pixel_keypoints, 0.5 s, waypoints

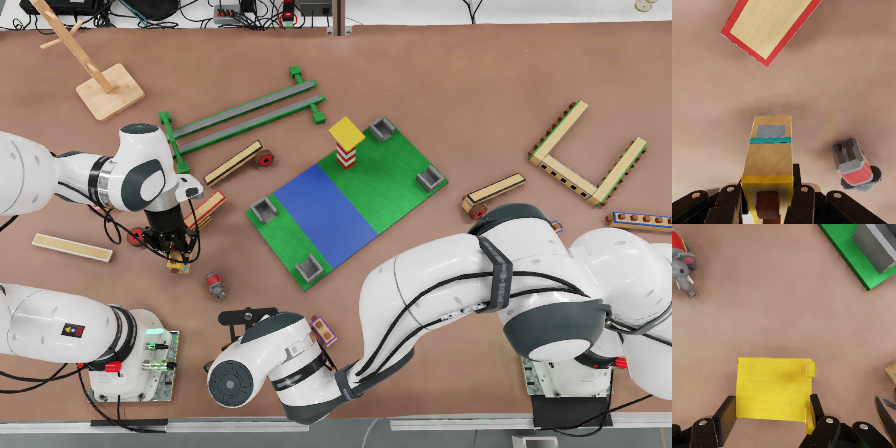R -178 280 947, -3 11 99, 99 -11 4, 66. L -394 85 1004, -2 77 63, 100 5 -3, 32. Camera 1036, -1 -35 -94

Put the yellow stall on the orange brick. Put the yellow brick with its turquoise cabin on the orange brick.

R442691405441668421462670415 L332495500348550500340550499
